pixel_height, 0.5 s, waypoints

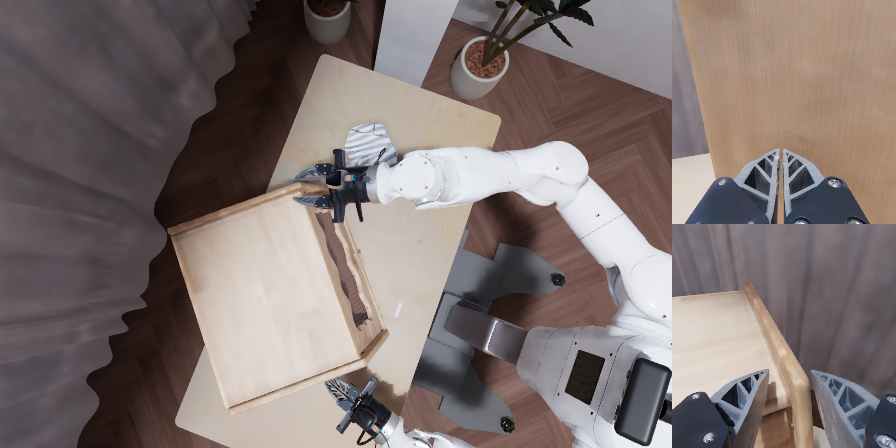R -74 860 165, -91 41 -1, -1 -1 100, 35. L -18 1038 -265, -78 17 60, 61 0 80, 0. Camera 1249, 0 99 11, 100 0 0

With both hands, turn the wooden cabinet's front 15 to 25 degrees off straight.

R297187388503473479501 L398350175498515497500
